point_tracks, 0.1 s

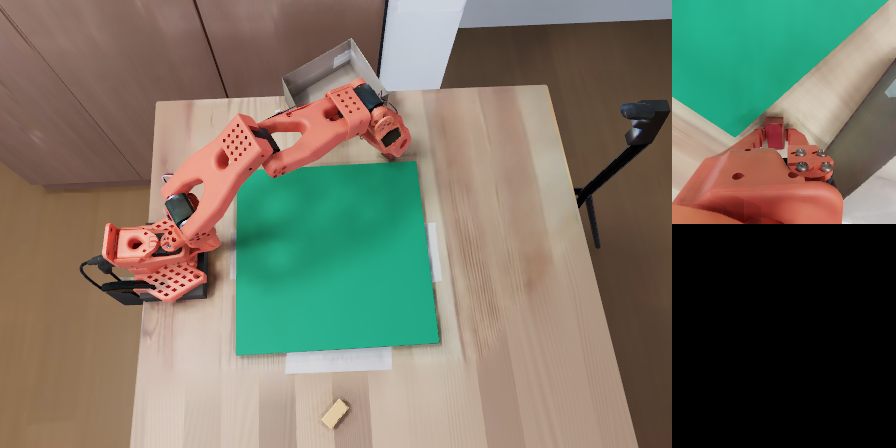R 72 -114 736, 26 20 94, -72 -61 33, 15. Camera 664, 0 -35 -94
0: (369.8, 109.3, 0.623)
1: (395.7, 150.9, 0.730)
2: (377.3, 137.2, 0.742)

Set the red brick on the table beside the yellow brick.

0: (372.9, 104.2, 0.607)
1: (394.0, 145.1, 0.717)
2: (383.2, 137.1, 0.724)
